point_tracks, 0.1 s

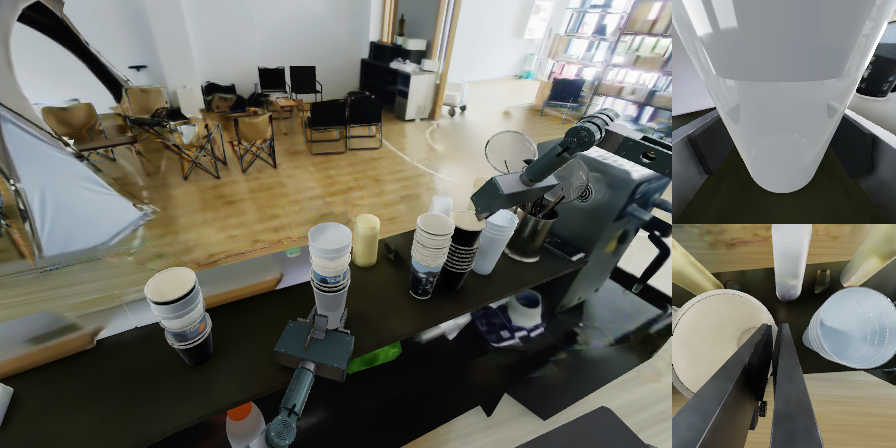R 361 -23 785, -18 43 88, 94 -19 28, 5. L -13 212 775, 28 -49 83, 96 17 -22, 62. Base. Head -20 35. Camera 654, 1 -82 -57
0: (515.9, 188.8, 0.679)
1: (478.8, 215.6, 0.782)
2: (486.9, 213.8, 0.789)
10: (314.0, 352.4, 0.675)
11: (346.9, 315.7, 0.765)
12: (314.4, 307.9, 0.784)
base: (0.000, 0.000, 0.000)
head: (-0.351, 0.616)

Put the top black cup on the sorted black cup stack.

0: (513.9, 193.8, 0.686)
1: (478.0, 219.5, 0.790)
2: (484.8, 218.0, 0.795)
10: (313.9, 352.4, 0.675)
11: (346.4, 315.5, 0.766)
12: (315.0, 308.0, 0.783)
head: (-0.349, 0.614)
